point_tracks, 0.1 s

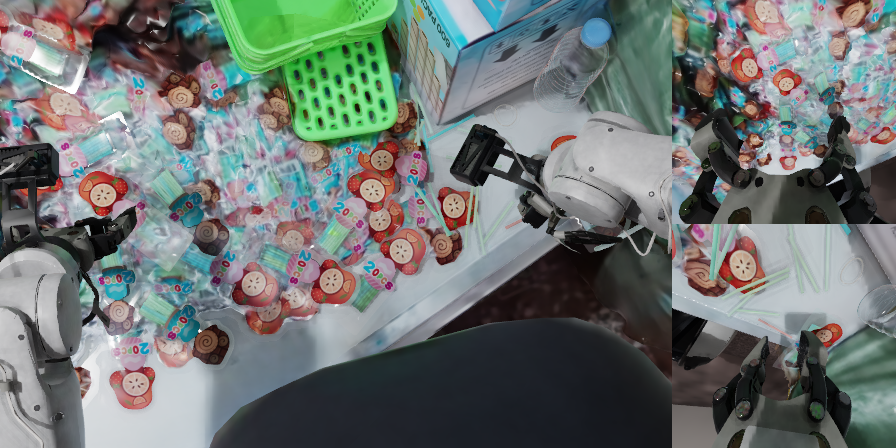R 256 -40 1085, -7 6 100, 46 -88 8, 40. L -303 -4 978, -7 -38 92, 99 -12 2, 120. Camera 1123, 0 -20 -98
0: (564.8, 183.1, 0.966)
1: (523.2, 213.3, 1.083)
2: (543.7, 172.7, 1.088)
10: (51.6, 263.6, 0.867)
11: (136.6, 213.4, 0.979)
12: (16.7, 227.9, 0.976)

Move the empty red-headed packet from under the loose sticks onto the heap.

0: (543.6, 182.1, 0.968)
1: (508.4, 213.8, 1.084)
2: (520.6, 176.3, 1.090)
